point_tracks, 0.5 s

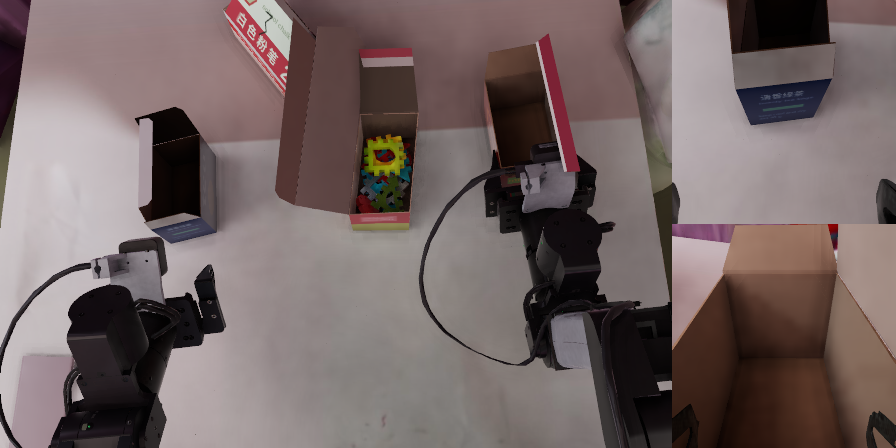R 243 -86 843, -4 -86 51, 97 -14 -17, 81. L -202 67 801, -1 -52 85, 99 -13 -7, 98. Camera 873, -10 -25 -96
0: (548.6, 238.8, 0.781)
1: (488.6, 162.3, 0.851)
2: (571.3, 149.3, 0.834)
10: (143.3, 348.7, 0.699)
11: (215.4, 274.3, 0.797)
12: (119.6, 286.1, 0.805)

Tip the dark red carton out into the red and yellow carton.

0: (545.5, 242.0, 0.807)
1: (476.5, 165.1, 0.864)
2: (568.9, 150.4, 0.856)
10: (143.3, 348.8, 0.699)
11: (215.6, 274.2, 0.797)
12: (119.4, 286.1, 0.805)
